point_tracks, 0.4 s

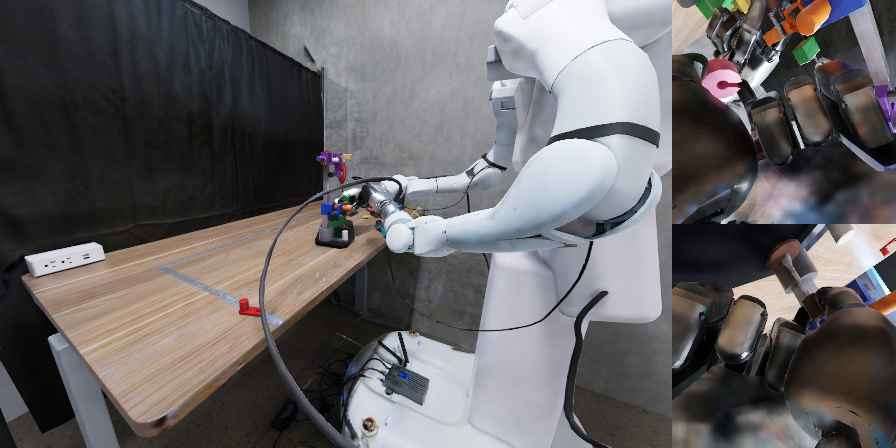R 29 -42 895, -34 70 -63, 92 11 -38, 12, tips -19 -150 240, -19 -173 242, -5 -143 145, 21 -137 143, 37 -147 131. L 118 -58 855, -28 28 92, -39 -91 16, 29, tips -43 147 230, -43 188 229, -20 155 132, 0 156 130, 15 166 116. Camera 294, 0 -97 -26
0: (353.6, 192.4, 0.971)
1: (340.0, 212.3, 0.901)
2: (348.0, 213.0, 0.889)
3: (-0.019, -0.150, 0.240)
4: (-0.019, -0.173, 0.242)
5: (-0.005, -0.143, 0.145)
6: (0.021, -0.137, 0.143)
7: (0.037, -0.147, 0.131)
10: (385.3, 194.1, 0.745)
11: (366.6, 201.4, 0.859)
12: (372.4, 213.9, 0.851)
13: (-0.043, 0.147, 0.230)
14: (-0.043, 0.188, 0.229)
15: (-0.020, 0.155, 0.132)
16: (0.000, 0.156, 0.130)
17: (0.015, 0.166, 0.116)

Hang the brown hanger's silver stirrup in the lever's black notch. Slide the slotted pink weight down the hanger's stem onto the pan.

0: (353.5, 192.5, 0.970)
1: (337.5, 212.1, 0.904)
2: (350.3, 213.3, 0.885)
3: (-0.022, -0.143, 0.244)
4: (-0.021, -0.179, 0.244)
5: (-0.005, -0.142, 0.145)
6: (0.021, -0.138, 0.143)
10: (385.3, 194.1, 0.745)
11: (368.4, 205.1, 0.857)
12: (370.7, 210.2, 0.854)
